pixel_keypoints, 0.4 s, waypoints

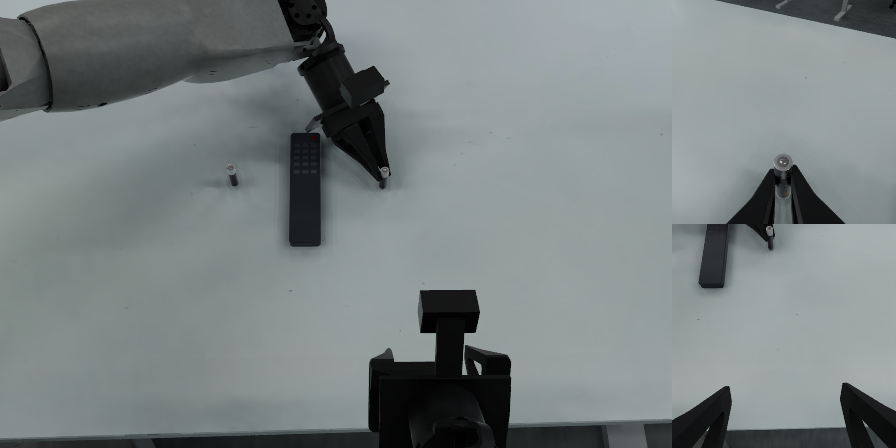R 84 123 656, -1 -31 95, 100 -1 1, 69. L 54 -66 878, 47 88 2, -86 46 -21, 10. Camera 805, 0 -41 -91

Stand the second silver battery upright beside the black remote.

R612818500541702501643701500 L500289499537426501554414499
